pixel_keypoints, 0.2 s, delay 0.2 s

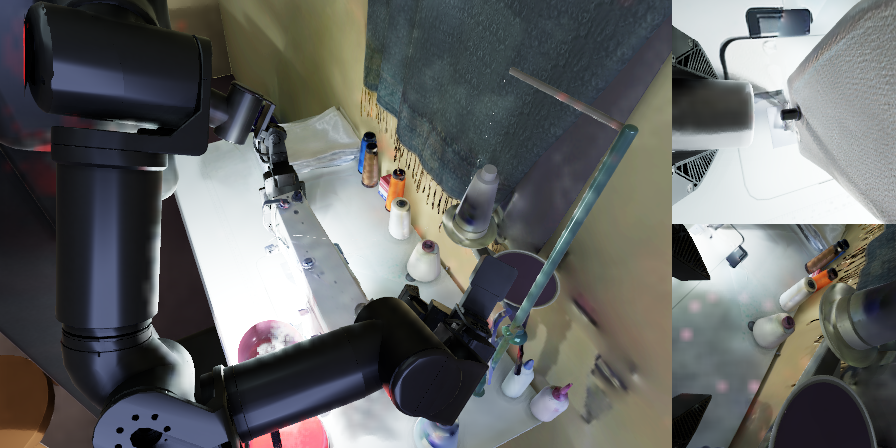R 176 140 795, 12 -8 99, 87 49 -7, 95. L -117 22 1162, 10 90 43, -97 18 -16, 59. Camera 910, 0 -66 -75

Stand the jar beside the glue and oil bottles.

R610654500574598500631646500 L446437486445507490460504484
